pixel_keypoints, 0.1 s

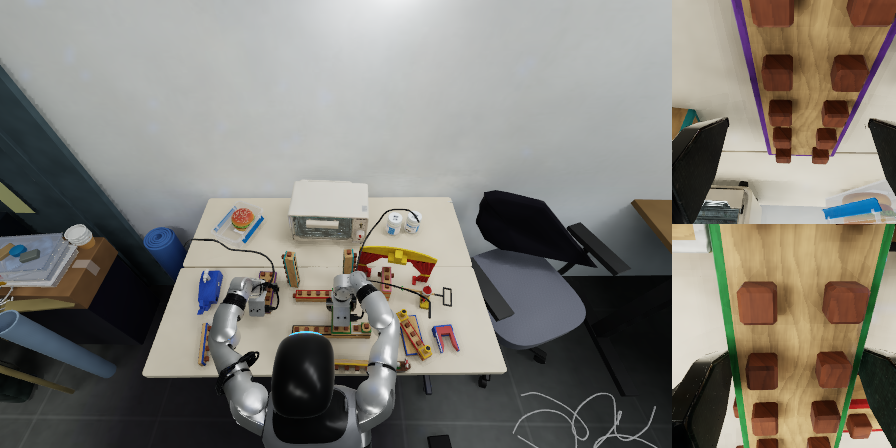R 17 286 1035, -1 65 76, -100 0 0, 63. L -251 231 1088, 2 25 97, -100 -1 2, 79. Camera 1030, 1 -63 -78

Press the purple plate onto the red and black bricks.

R506602500520627500490627500 L420597517414599515444600516
